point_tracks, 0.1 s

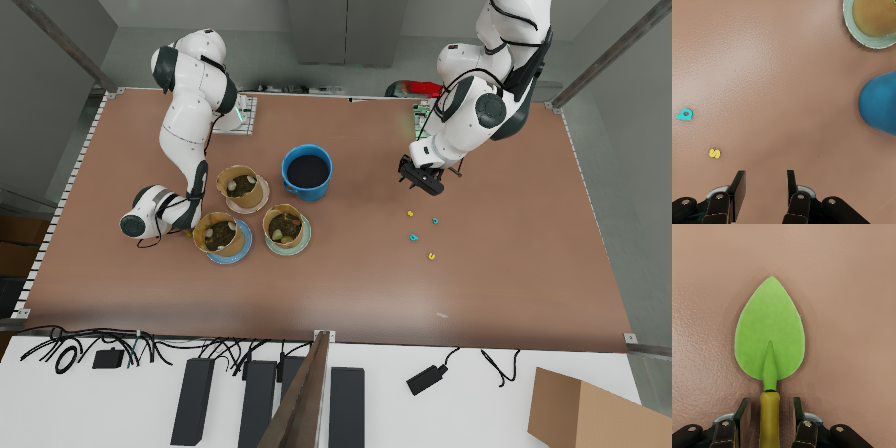R -688 -12 1082, -24 -6 97, 72 -68 14, 40. L 236 -139 824, -22 26 94, -83 -56 -4, 39. Camera 1047, 1 -31 -95
0: (166.5, 222.8, 0.966)
1: (172.6, 226.0, 1.078)
2: (183.7, 216.7, 1.086)
10: (427.7, 164.4, 0.711)
11: (400.1, 177.0, 0.822)
12: (414.5, 186.9, 0.825)

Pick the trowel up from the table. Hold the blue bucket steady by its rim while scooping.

0: (162.6, 222.9, 0.940)
1: (169.2, 226.4, 1.052)
2: (180.8, 216.9, 1.061)
10: (427.8, 164.4, 0.711)
11: (400.1, 177.0, 0.822)
12: (414.5, 186.9, 0.825)
